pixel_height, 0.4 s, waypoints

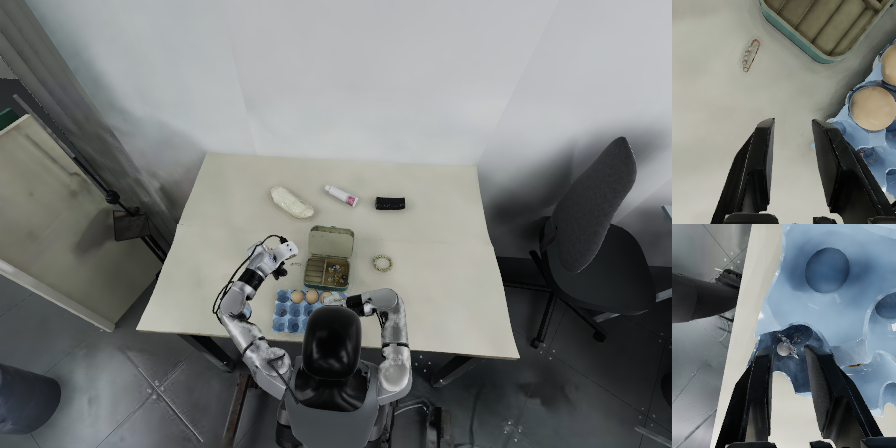R 28 1094 343, 12 99 -7, -24 10 97, 21. L -157 1025 512, 29 94 18, 52 0 -85, 26. Camera 1119, 1 83 56, 100 -1 0

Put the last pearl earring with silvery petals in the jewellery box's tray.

R340329022500499499484 L284270094500500500501
